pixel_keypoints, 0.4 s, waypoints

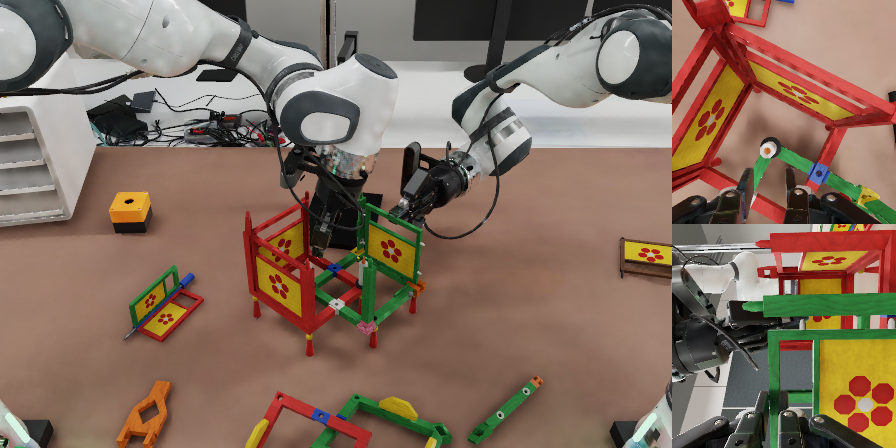R 113 -15 1074, -67 42 -61, -1 81 58, 9. L -26 38 1044, -26 75 60, 23 -56 80, 26. Camera 817, 1 -81 -59

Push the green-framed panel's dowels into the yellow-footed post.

R595447504558478506558491501 L504453500489519502482545498
